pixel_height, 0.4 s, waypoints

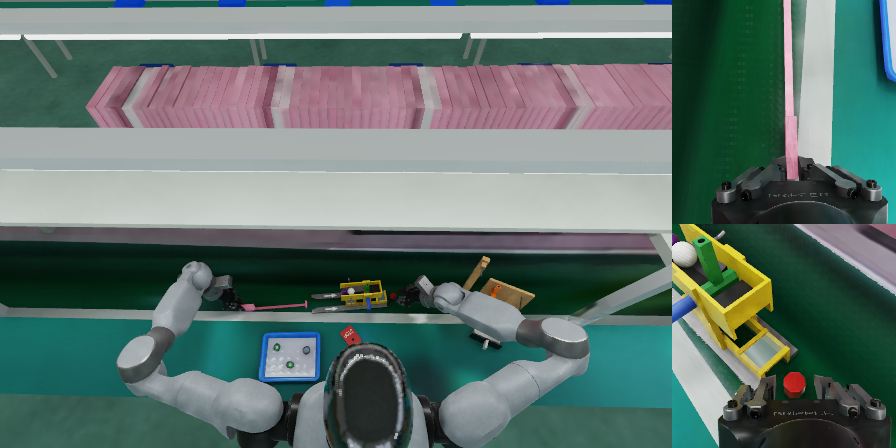R 223 1329 574, -46 79 40, 65 0 76, 39. L -400 1349 533, 32 95 3, 8 0 -100, 12. Camera 1383, -1 82 57, 100 2 0

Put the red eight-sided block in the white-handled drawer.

R394296035499495500501 L243307034500500500488
